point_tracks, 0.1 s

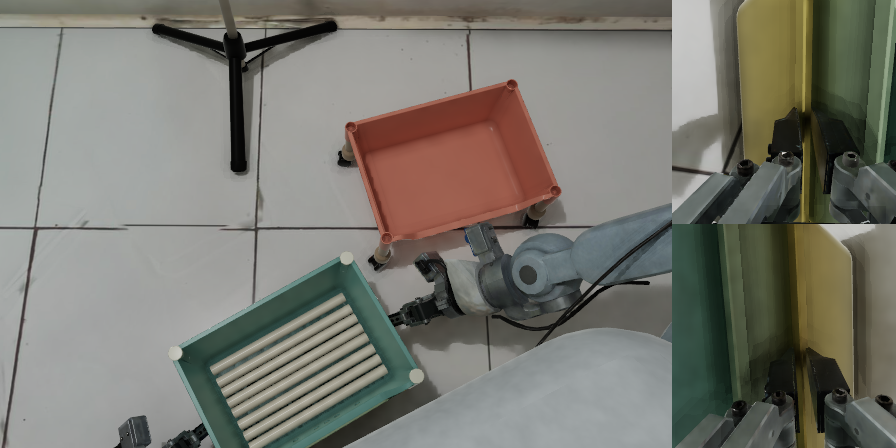R 75 163 1086, -73 36 58, 59 -11 80, 8. L -191 309 1043, 52 -31 79, 59 -54 -60, 9. Camera 1197, 0 -29 -96
0: (442.7, 302.8, 1.016)
1: (377.4, 326.1, 1.075)
2: (386.7, 322.1, 1.098)
10: (157.6, 467.8, 0.947)
11: (218.3, 418.1, 1.034)
12: (209.5, 424.7, 1.051)

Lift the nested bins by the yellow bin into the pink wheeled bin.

0: (442.8, 298.7, 0.984)
1: (376.1, 322.3, 1.044)
2: (382.7, 319.6, 1.060)
10: (153.8, 466.7, 0.915)
11: (215.8, 415.8, 1.003)
12: (209.6, 420.4, 1.015)
